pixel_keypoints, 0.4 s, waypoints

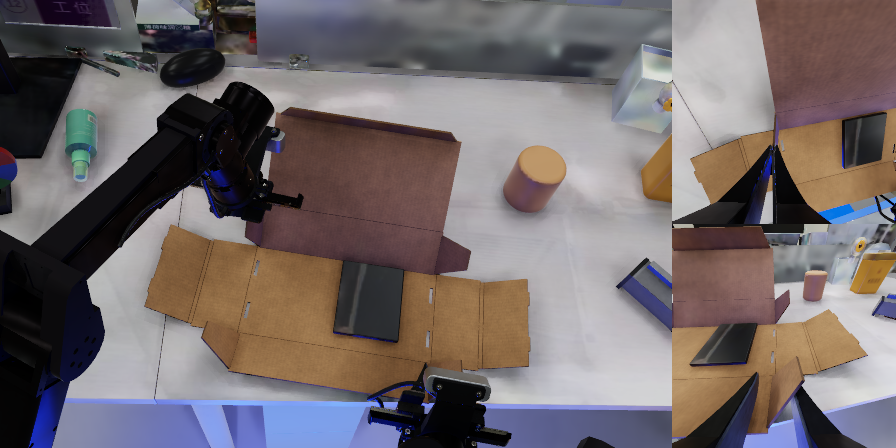R 134 199 837, 12 -65 75, 98 19 1, 33. L -119 -14 899, 12 35 93, 95 21 -21, 2. Camera 857, 7 -51 -86

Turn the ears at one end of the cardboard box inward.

R596852503591718492605721491 L393432500423486501410482500
